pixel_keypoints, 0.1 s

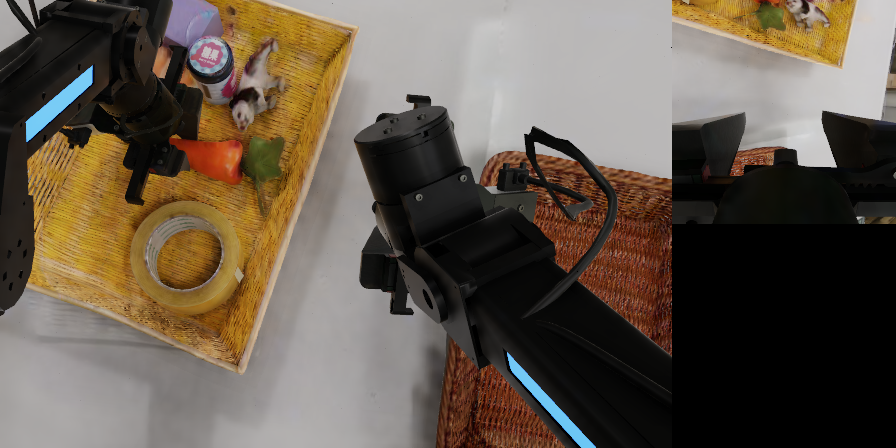R 44 -32 728, -13 -27 96, 9 -96 -25, 71. L -163 -76 927, 18 31 93, -25 93 -27, 29. Camera 897, 0 -26 -96

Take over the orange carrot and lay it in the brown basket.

R582500500545517499557371501 L308319490349405496355380488
